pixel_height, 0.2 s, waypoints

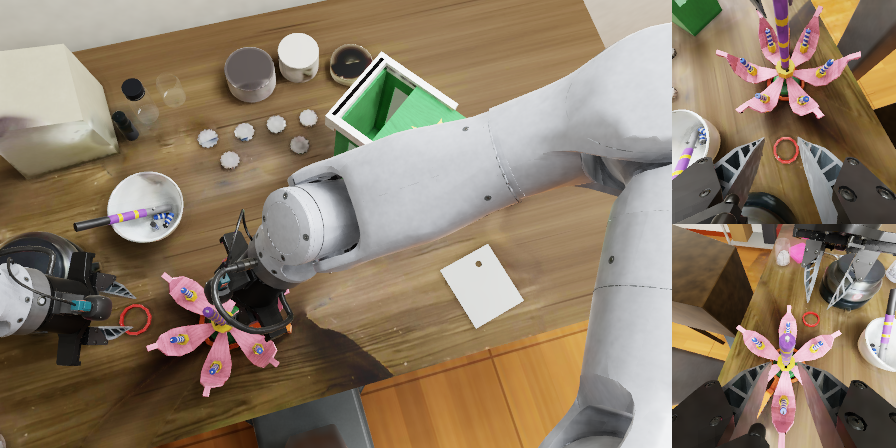R -119 733 91, -50 83 -26, -45 1 90, 29. L -270 780 93, 43 90 6, -3 8 -100, 39. Camera 870, 4 96 28, 100 -4 0

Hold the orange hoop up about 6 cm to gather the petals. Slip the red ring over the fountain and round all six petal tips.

R233299169501501501501 L123314079495499517515
